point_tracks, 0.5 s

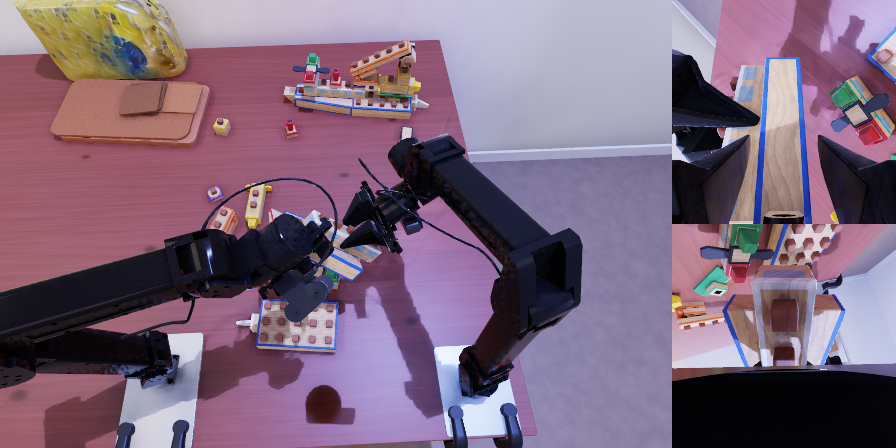R 12 24 725, -81 54 22, 24 66 -71, 31. L -29 54 693, 50 -2 86, -64 66 39, 49. Camera 851, 0 -47 -88
0: (400.1, 200.7, 0.699)
1: (339.4, 227.8, 0.743)
2: (346.8, 247.7, 0.707)
10: (274.7, 262.5, 0.589)
11: (306.8, 268.3, 0.706)
12: (332.2, 242.5, 0.680)

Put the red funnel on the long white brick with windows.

0: (400.1, 200.6, 0.699)
1: (341.6, 233.7, 0.732)
2: (344.4, 241.4, 0.718)
10: (244.5, 249.6, 0.549)
11: (279.4, 255.9, 0.669)
12: (307.3, 230.1, 0.643)
